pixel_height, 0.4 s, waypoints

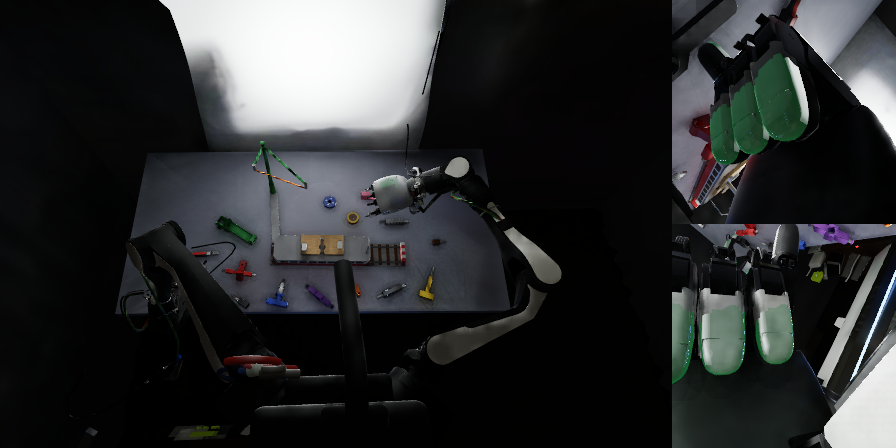R 175 982 551, 6 98 -21, 99 -4 9, 92, tips 24 128 69, 29 9 81, 15 70 -3, 30 67 -19, 44 66 -31. L -386 1187 380, 0 100 0, 2 0 100, 52, tips 6 -113 87, 5 -36 91, 16 -80 19, 36 -79 13, 54 -79 7. Camera 1203, 2 89 46, 100 -2 0

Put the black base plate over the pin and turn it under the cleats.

R391210221501500500498t500500500i500500500 L200291013501500499497t500499500i500499500
